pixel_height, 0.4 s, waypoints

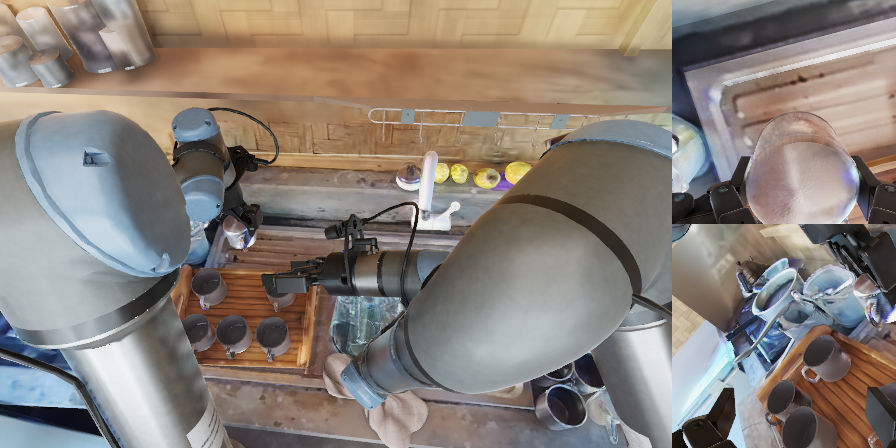R -142 654 355, -91 36 23, 42 65 64, 87. L -265 756 530, 0 100 0, 94 0 -33, 67. Camera 870, -4 82 58, 100 5 0

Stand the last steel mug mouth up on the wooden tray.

R272269218513498500501 L234229146504508491469
